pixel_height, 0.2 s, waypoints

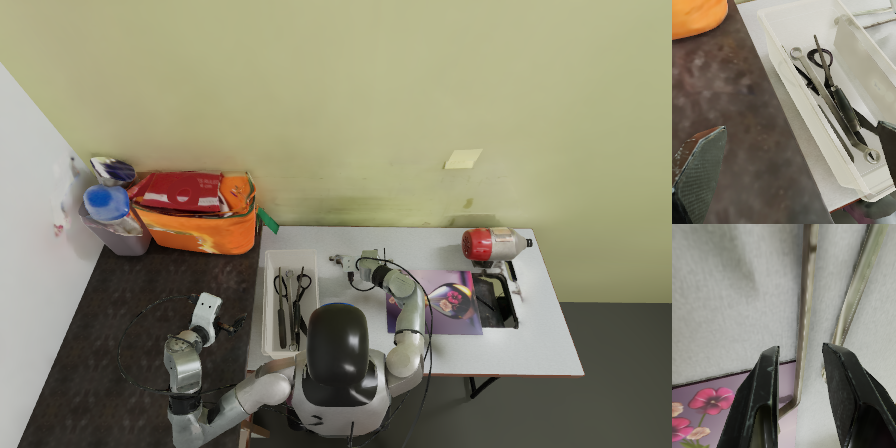R 139 1079 539, 15 94 31, 2 -31 95, 22. L -260 869 312, 33 60 73, 93 -5 -37, 82. Camera 1124, 1 83 56, 100 -1 0

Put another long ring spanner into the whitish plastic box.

R373268024498500501501 L229311255500500500500
